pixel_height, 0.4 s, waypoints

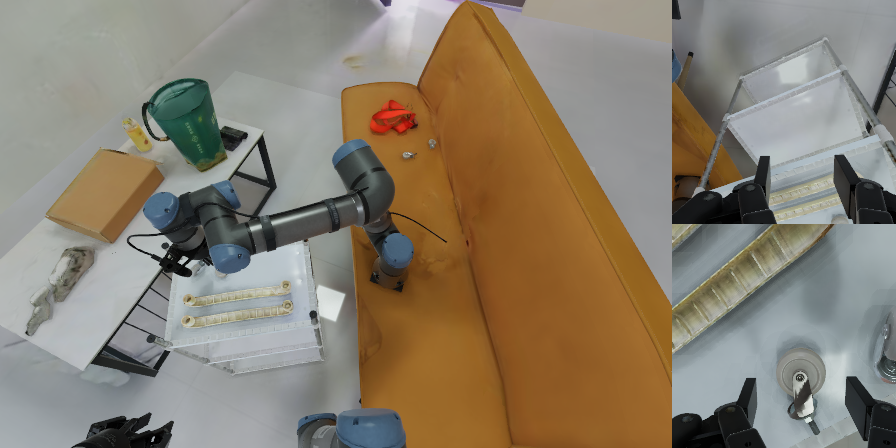R -355 871 384, 9 100 -2, -90 9 44, 62. L -350 726 -14, 9 94 33, -96 0 27, 45. Camera 1231, 0 85 52, 100 0 0

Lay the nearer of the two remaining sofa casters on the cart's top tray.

R216264372500500500500 L157424505500500500499
